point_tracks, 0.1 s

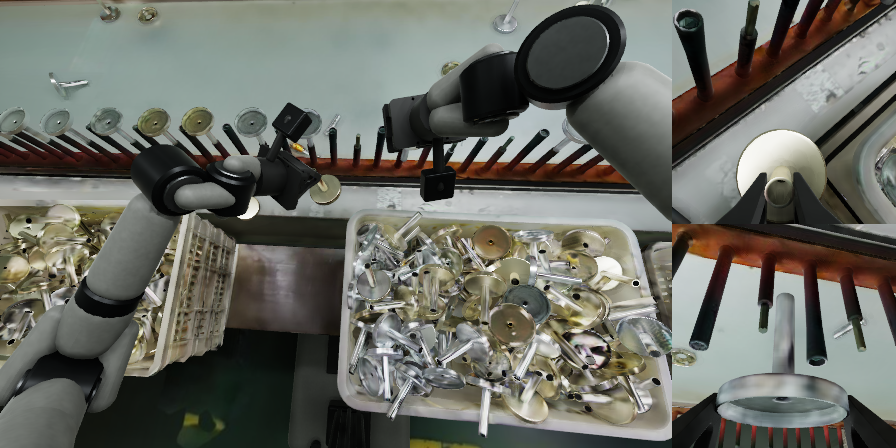R 125 -152 467, -1 -14 99, -99 16 1, 64. L -42 -86 513, 60 -14 79, 70 56 -44, 13. Base. Camera 651, -7 -30 -95
0: (438.8, 113.2, 0.348)
1: (437.0, 127.4, 0.466)
2: (386.6, 135.5, 0.467)
10: (258.7, 177.1, 0.418)
11: (319.0, 181.0, 0.506)
12: (307.0, 172.1, 0.520)
base: (0.000, 0.000, 0.000)

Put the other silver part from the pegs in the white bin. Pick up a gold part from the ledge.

0: (437.0, 127.6, 0.338)
1: (431.0, 143.8, 0.457)
2: (391.1, 149.2, 0.458)
10: (250.7, 169.8, 0.405)
11: (314.4, 172.3, 0.490)
12: (307.0, 167.2, 0.500)
